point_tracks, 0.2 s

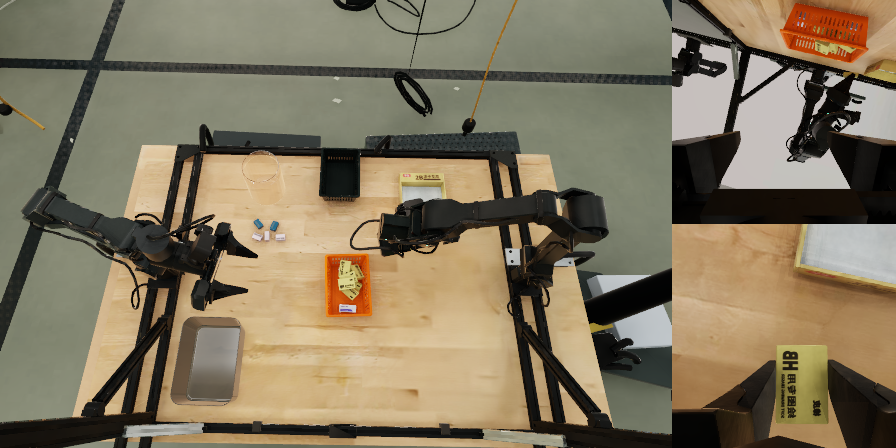R 192 40 1007, -1 12 99, 98 -20 3, 26. L -185 102 836, 96 24 12, 12 -78 62, 80. Camera 1009, 0 -40 -92
0: (422.7, 235.4, 0.887)
1: (403.2, 241.5, 1.006)
2: (421.0, 237.9, 1.007)
10: (190.2, 259.4, 0.821)
11: (253.5, 253.0, 0.867)
12: (241.5, 293.6, 0.806)

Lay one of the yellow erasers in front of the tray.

0: (439.2, 237.6, 0.906)
1: (423.4, 238.8, 1.026)
2: (431.1, 237.8, 1.026)
10: (190.2, 259.5, 0.821)
11: (253.5, 253.1, 0.867)
12: (241.5, 293.7, 0.805)
